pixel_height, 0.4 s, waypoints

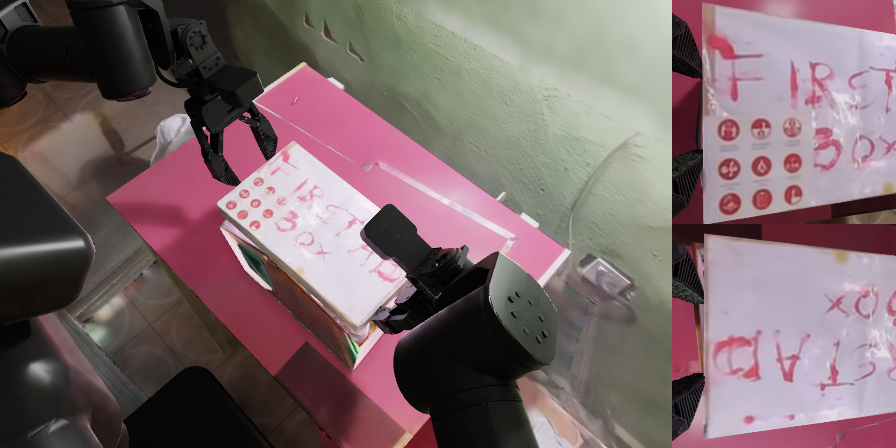R 84 715 297, -21 90 38, 69 -15 71, 60. L -144 715 515, 31 91 -28, -68 1 -73, 61. Camera 876, -1 86 51, 100 1 0

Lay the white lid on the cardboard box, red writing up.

R395294163500499501499 L256177162500501499499
